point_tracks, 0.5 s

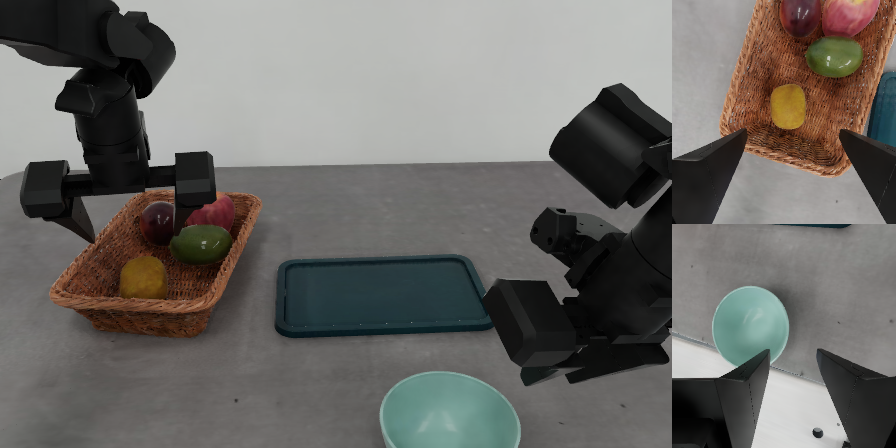R 179 122 500, -30 70 65, 92 5 38, 42. L -225 7 684, -8 68 72, 98 -9 19, 86. Camera 458, 0 -88 -47
0: (648.2, 279.0, 0.423)
1: (524.1, 374.7, 0.489)
2: (584.4, 371.7, 0.512)
10: (114.4, 147.2, 0.597)
11: (182.6, 226.5, 0.694)
12: (83.6, 234.9, 0.674)

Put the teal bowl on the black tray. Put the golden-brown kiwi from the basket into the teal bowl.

0: (618.2, 302.8, 0.442)
1: (502.5, 391.2, 0.508)
2: (561.7, 388.0, 0.531)
10: (121.6, 174.4, 0.624)
11: (185.8, 246.7, 0.722)
12: (90.7, 256.3, 0.700)
